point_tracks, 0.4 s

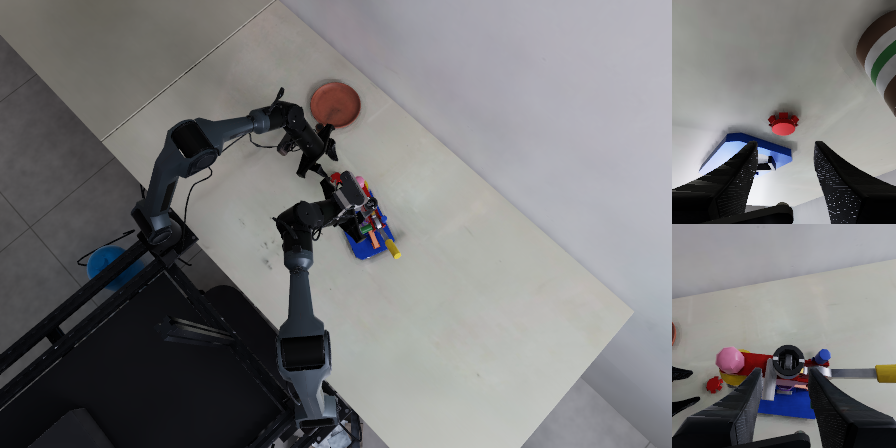R 58 -43 1165, 62 -16 77, 50 84 -23, 42. L -23 -161 1371, 44 47 77, 50 -84 23, 51. Camera 1337, 0 -27 -96
0: (328.7, 212.8, 1.072)
1: (354.4, 194.6, 1.172)
2: (367.8, 216.5, 1.158)
10: (306.4, 139.1, 1.279)
11: (334.1, 154.8, 1.379)
12: (321.1, 175.8, 1.363)

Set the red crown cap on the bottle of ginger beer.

0: (328.5, 212.8, 1.072)
1: (354.3, 194.8, 1.171)
2: (367.6, 216.3, 1.158)
10: (311.6, 146.6, 1.299)
11: (337.6, 163.0, 1.398)
12: (326.6, 181.0, 1.384)
